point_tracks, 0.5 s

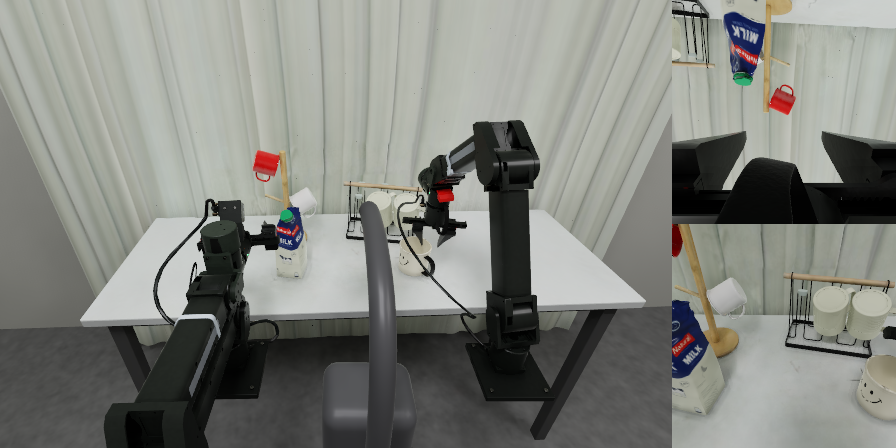R 272 56 1035, 2 76 65, -99 -9 14, 42. L -206 6 820, -3 -46 89, -100 6 0, 84. Camera 684, 0 -85 -52
0: (436.8, 210.6, 0.957)
1: (441.3, 244.4, 1.030)
2: (419.2, 242.2, 1.039)
10: (234.0, 254.7, 0.714)
11: (223.2, 227.9, 0.820)
12: (268.5, 225.2, 0.820)

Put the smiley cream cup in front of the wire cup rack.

0: (435.7, 217.1, 0.972)
1: (440.0, 249.7, 1.046)
2: (418.4, 247.6, 1.055)
